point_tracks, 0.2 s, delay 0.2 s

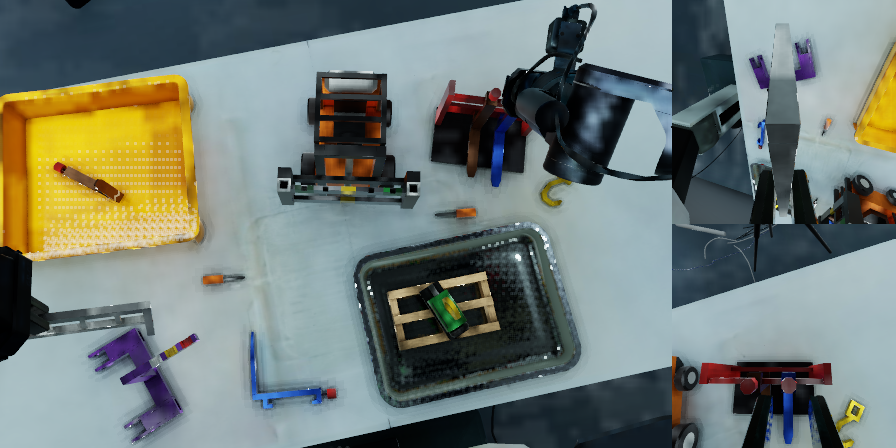R 296 -198 835, 8 -36 93, 99 14 -3, 27. L -352 110 659, 23 43 87, -22 -85 47, 10. Camera 992, 0 -21 -98
0: (559.1, 103.9, 0.724)
1: (520.0, 88.5, 0.836)
2: (551.8, 92.7, 0.834)
10: (-49.9, 283.6, 0.554)
11: (35.2, 306.3, 0.666)
12: (34.5, 330.1, 0.651)

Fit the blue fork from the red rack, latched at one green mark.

0: (548.3, 108.4, 0.762)
1: (512.2, 90.7, 0.873)
2: (543.2, 94.9, 0.871)
10: (-49.6, 283.7, 0.554)
11: (35.2, 310.1, 0.663)
12: (34.7, 326.1, 0.654)
